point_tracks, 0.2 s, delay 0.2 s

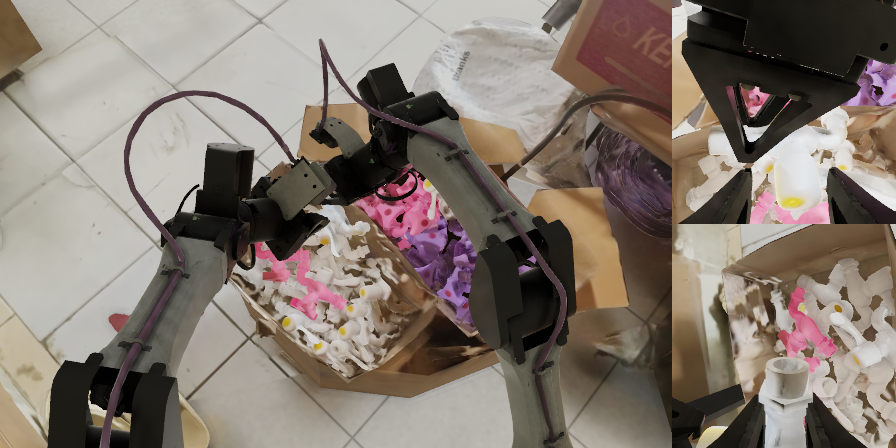R -15 -43 903, -63 39 67, 60 -30 74, 20. L -33 -17 857, 62 -11 78, 57 74 -35, 37. Camera 1299, 1 -42 -91
0: (379.3, 159.5, 0.823)
1: (318.1, 199.1, 0.889)
2: (333.9, 192.4, 0.918)
10: (253.0, 221.2, 0.764)
11: (324.2, 227.2, 0.847)
12: (302.3, 198.2, 0.867)

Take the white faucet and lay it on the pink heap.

0: (395.2, 151.9, 0.826)
1: (342.8, 188.4, 0.910)
2: (351.5, 184.9, 0.923)
10: (205.4, 235.8, 0.738)
11: (280.6, 246.9, 0.826)
12: (255.1, 214.3, 0.849)
